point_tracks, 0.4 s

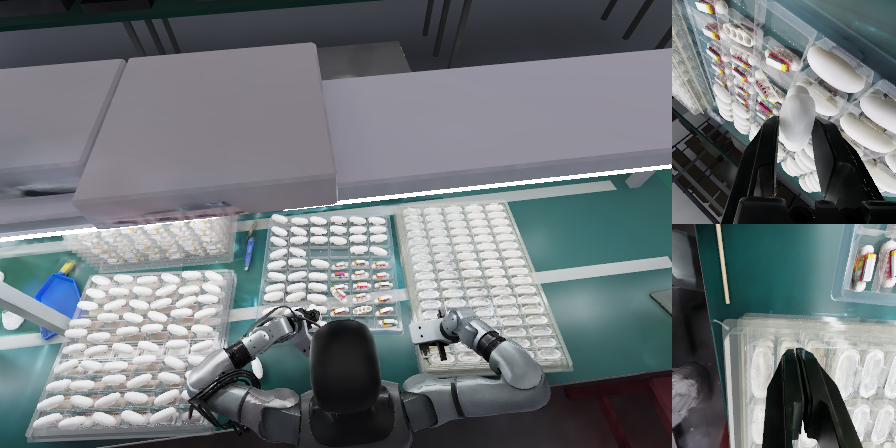R 248 312 925, -22 56 80, -8 -82 56, 0. L -63 261 999, 42 4 91, -78 53 34, 22. Camera 1079, -3 -57 -82
0: (452.2, 327.7, 0.829)
1: (431.0, 346.6, 0.919)
2: (429.3, 338.9, 0.930)
10: (291.0, 324.8, 0.891)
11: (308.1, 318.9, 1.006)
12: (319.3, 312.4, 0.992)

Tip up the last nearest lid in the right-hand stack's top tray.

0: (469.1, 336.6, 0.822)
1: (449.1, 355.2, 0.913)
2: (447.4, 347.4, 0.925)
10: (291.0, 324.9, 0.891)
11: (308.9, 318.6, 1.005)
12: (318.5, 313.0, 0.993)
